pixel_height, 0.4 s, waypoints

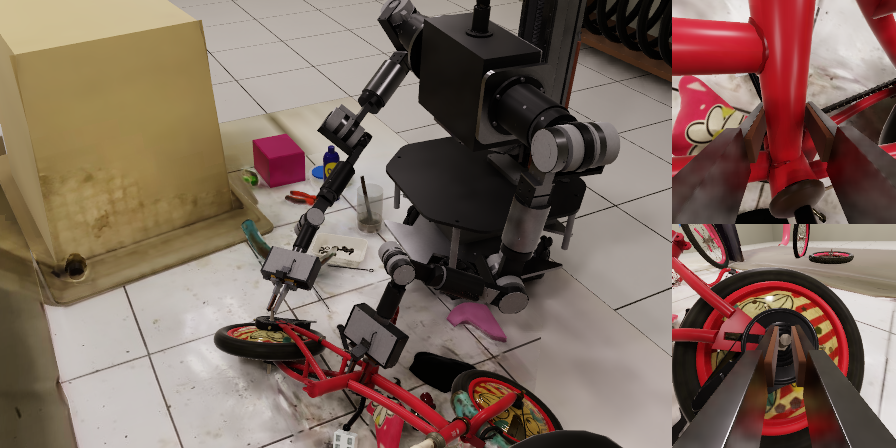R -165 1210 1381, -36 41 -84, -91 4 41, 11. L 46 1231 1154, -36 91 -21, -69 -10 71, 31. Camera 1373, 0 56 83, 100 0 0

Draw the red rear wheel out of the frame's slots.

R271306164500501502489 L356378141500500499496
